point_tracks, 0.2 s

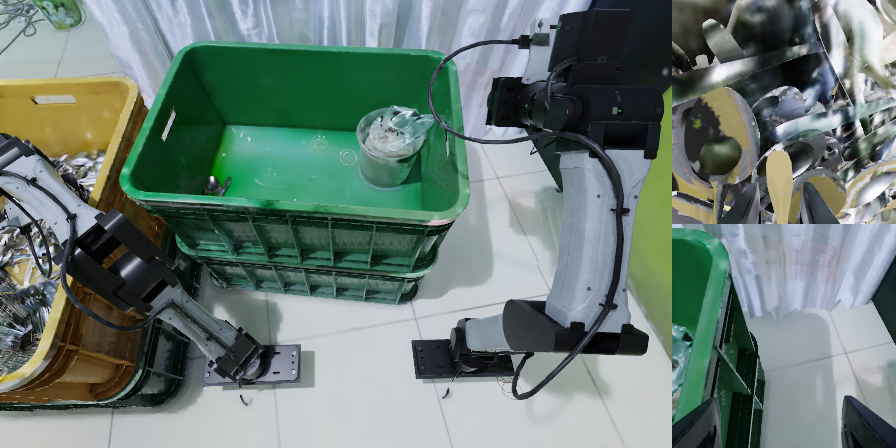R 282 -201 584, 5 -38 92, 100 3 -4, 59. L -533 -20 765, -21 28 94, -46 -88 15, 21. Camera 941, -2 -48 -87
0: (546.4, 105.9, 0.473)
1: (485.5, 99.4, 0.586)
2: (535.5, 100.2, 0.582)
10: (54.4, 194.5, 0.652)
11: (80.5, 206.0, 0.768)
12: (87.3, 223.0, 0.762)

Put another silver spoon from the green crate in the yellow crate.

0: (546.4, 105.8, 0.473)
1: (485.2, 99.3, 0.585)
2: (535.7, 100.1, 0.582)
10: (51.0, 192.3, 0.643)
11: (77.4, 203.0, 0.759)
12: (84.4, 220.7, 0.753)
